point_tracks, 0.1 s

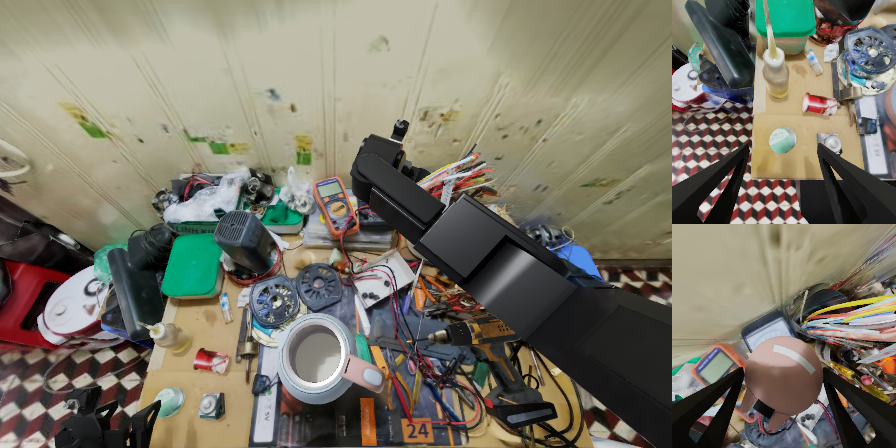R 116 -109 645, 21 9 97, 89 39 -23, 91. L -371 338 494, 0 -9 100, 100 -1 0, 77. Base. Camera 730, 0 -50 -86
0: (382.4, 163.3, 0.528)
1: (363.3, 170.6, 0.657)
2: (406.4, 187.1, 0.632)
10: (70.2, 474.2, 0.375)
11: (160.6, 407.6, 0.495)
12: (107.6, 408.3, 0.494)
base: (0.000, 0.000, 0.000)

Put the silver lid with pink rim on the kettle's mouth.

0: (381.7, 163.1, 0.524)
1: (370.1, 172.9, 0.649)
2: (397.9, 183.2, 0.634)
10: (70.4, 474.1, 0.375)
11: (161.1, 407.6, 0.495)
12: (107.6, 408.2, 0.494)
